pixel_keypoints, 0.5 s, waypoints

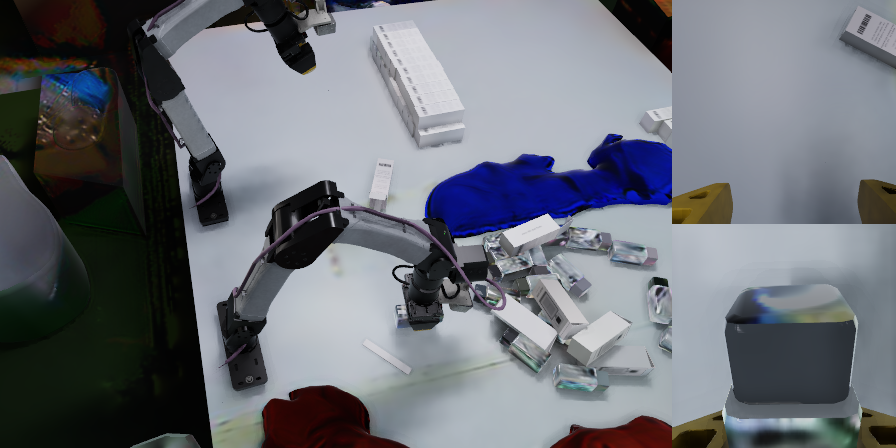R 166 185 1155, -2 61 80, 11 79 -60, 34. L -66 -359 1238, 42 44 79, 30 76 -58, 50. Camera 1086, 0 -60 -80

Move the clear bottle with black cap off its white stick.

R591592521582621518584651521 L443198500475272498466242501
